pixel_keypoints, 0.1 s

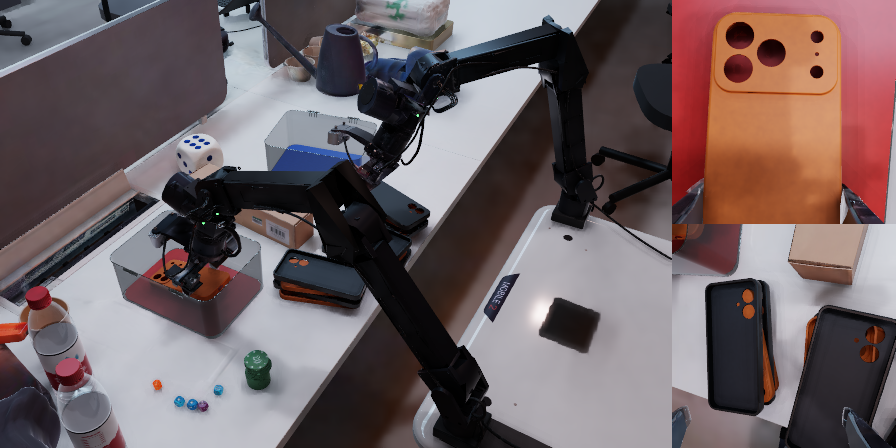R 42 -56 1153, -47 77 42, 33 -29 90, 88. L -249 99 1155, -29 64 72, 47 -56 68, 75. Camera 853, 0 -77 -63

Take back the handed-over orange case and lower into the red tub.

R553399485508490494527458495 L375521500384555504347610496
